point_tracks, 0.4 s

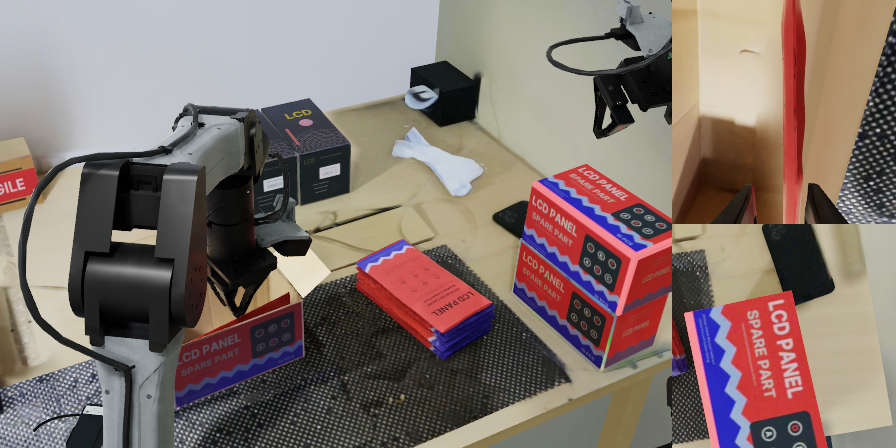R 361 -124 968, -14 46 88, 95 -19 25, 98. L -126 94 991, -4 77 63, 62 51 -59, 23. Camera 779, 0 -81 -59
0: (689.4, 56.8, 0.862)
1: (594.1, 128.5, 0.953)
2: (678.3, 112.8, 0.982)
10: (229.4, 225.3, 0.915)
11: (243.5, 310.7, 0.978)
12: (224.5, 291.0, 1.004)

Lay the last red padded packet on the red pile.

0: (689.4, 56.7, 0.862)
1: (594.1, 128.3, 0.953)
2: (678.2, 112.6, 0.982)
10: (223.2, 252.7, 0.944)
11: (236.8, 337.3, 1.001)
12: (219.0, 318.9, 1.027)
